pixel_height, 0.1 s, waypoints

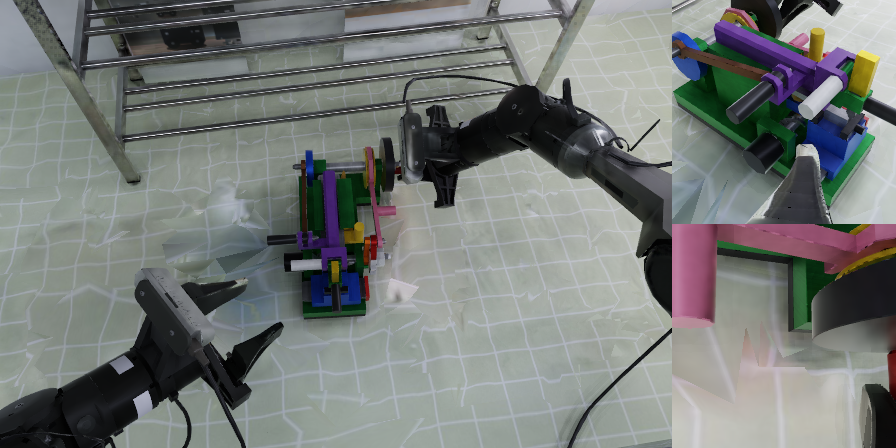R 105 629 436, -52 81 26, -6 -34 94, 13. L -87 523 182, 69 38 62, 66 2 -75, 59. Camera 676, 0 88 48, 100 0 0

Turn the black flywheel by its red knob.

R407173045503500500498 L255309153500500501501
